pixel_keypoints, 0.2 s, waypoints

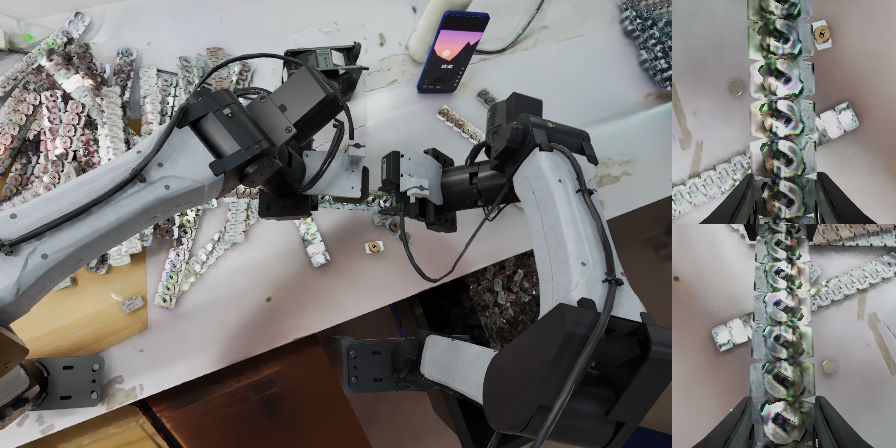R 74 -33 659, -78 11 62, 2 -98 20, 30. L -36 -40 640, 29 21 93, -2 98 -21, 30. Camera 756, 16 -20 -97

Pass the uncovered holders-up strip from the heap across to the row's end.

R632445503552477506552456497 L438414500473467506473447495
